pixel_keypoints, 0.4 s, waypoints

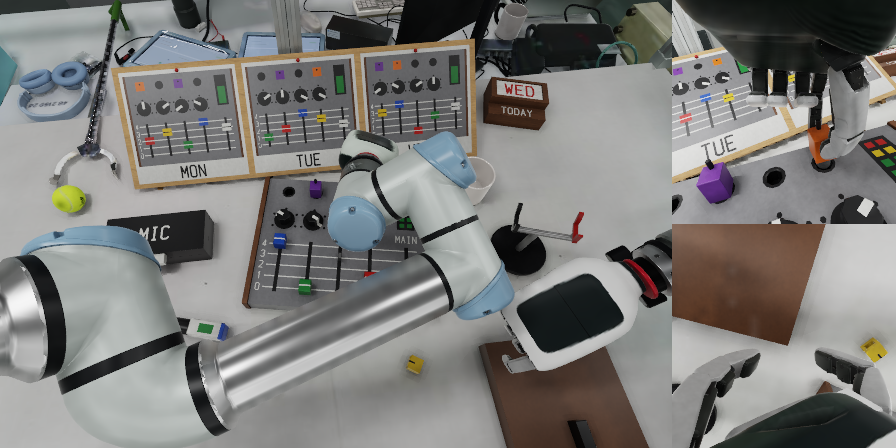R 309 209 599, 0 46 89, -93 33 -17, 46, tips 29 101 207, 30 160 208, 11 102 144, -14 105 142, -31 108 141. L 85 -83 830, 0 45 89, 7 -89 45, 25, tips -29 99 211, -31 139 211, -14 98 148, 10 103 143, 26 109 141. Camera 779, 0 -46 -89

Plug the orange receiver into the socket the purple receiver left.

R726669500705676501667701499i500500500 L542402509536442504536458512t500499500l500500500
